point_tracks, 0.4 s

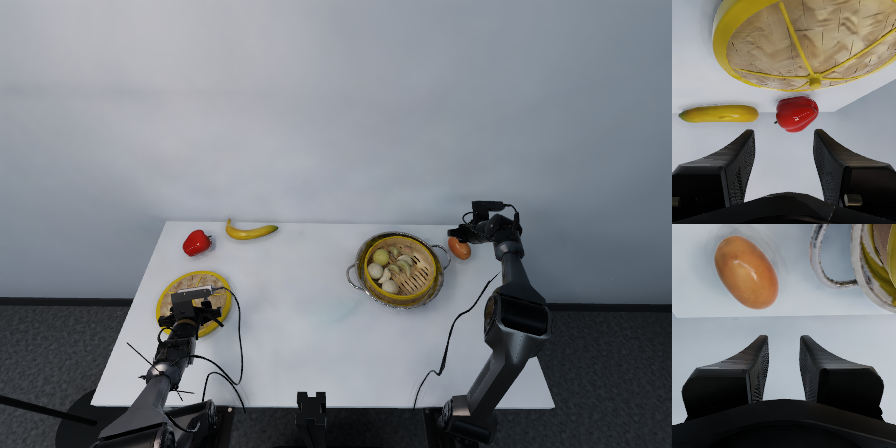R 388 32 998, -4 9 100, -100 -3 -4, 23. L -376 212 879, -22 -25 94, -97 12 -20, 46. Camera 951, 2 -62 -78
0: (482.4, 232.0, 0.879)
1: (470.0, 234.7, 0.999)
2: (456.3, 234.4, 0.997)
10: (186.8, 326.9, 0.766)
11: (183.1, 304.7, 0.873)
12: (208.9, 300.7, 0.886)

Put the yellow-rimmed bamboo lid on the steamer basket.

0: (501.5, 226.4, 0.892)
1: (495.5, 234.4, 1.005)
2: (480.9, 230.3, 1.013)
10: (180.7, 310.9, 0.824)
11: (178.4, 296.0, 0.932)
12: (198.2, 290.6, 0.944)
